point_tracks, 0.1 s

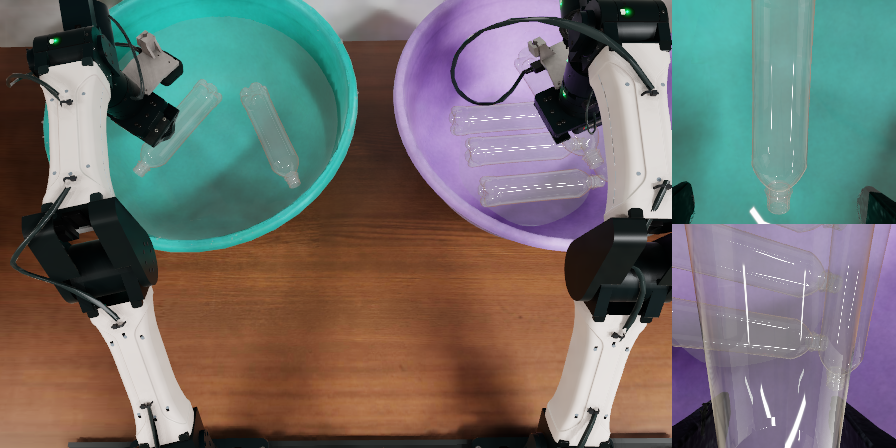R 343 -140 817, 26 26 93, 91 -40 -14, 49. L -299 -168 902, 6 11 99, 83 55 -11, 77. Camera 900, -2 -37 -93
0: (585.7, 86.4, 0.706)
1: (550.0, 137.2, 0.822)
2: (596.2, 117.0, 0.812)
10: (114.9, 93.0, 0.783)
11: (173.1, 134.9, 0.896)
12: (124.8, 102.9, 0.907)

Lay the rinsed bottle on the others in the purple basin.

0: (584.3, 90.7, 0.714)
1: (562.9, 134.3, 0.828)
2: (580.4, 126.6, 0.824)
10: (117.5, 96.0, 0.793)
11: (174.8, 136.9, 0.907)
12: (126.7, 105.4, 0.918)
